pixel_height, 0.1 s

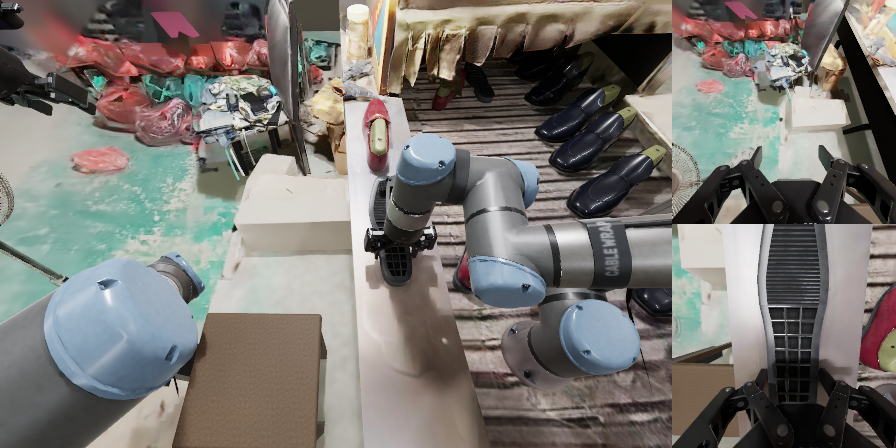R 123 596 304, 0 100 0, 100 0 2, 84. L -534 338 502, 1 88 47, 100 0 -3, 87. Camera 752, -2 83 55, 100 2 0

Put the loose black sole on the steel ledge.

R396251173500500500504
